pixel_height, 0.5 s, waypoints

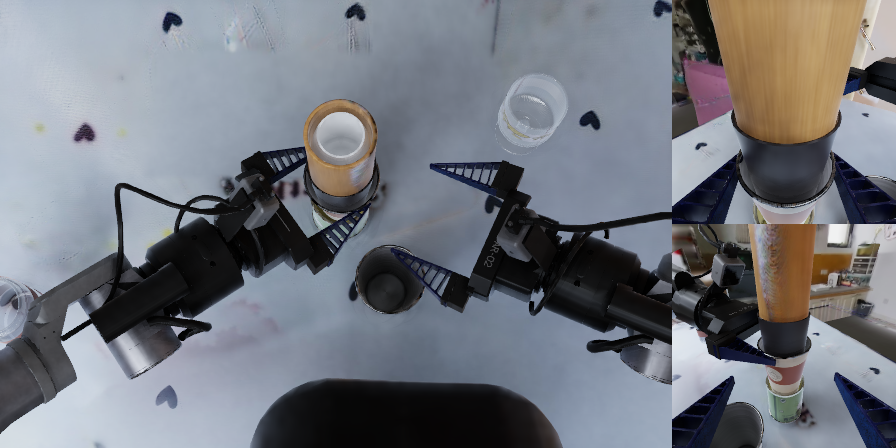R 90 960 234, -90 12 42, 42 -1 91, 103. L 7 980 275, 82 12 56, 57 -3 -82, 82. Camera 1145, 0 98 22, 100 0 0

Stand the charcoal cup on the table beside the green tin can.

R418210185500500500501 L342183144501500501484
